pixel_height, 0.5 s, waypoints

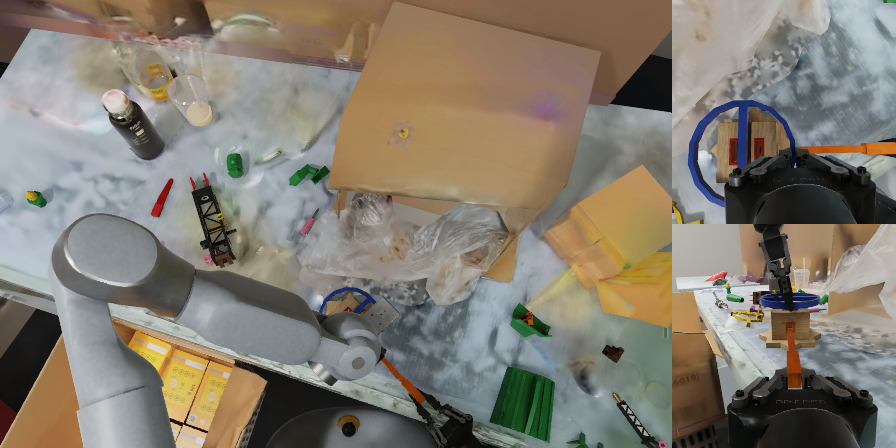R 161 1119 42, -66 25 71, 73 2 68, 16. L 67 1070 145, 18 97 16, 67 0 -74, 6. Camera 1158, 0 94 34, 100 0 0

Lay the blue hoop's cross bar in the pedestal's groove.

R415394040500500499484 L370340083500500500494
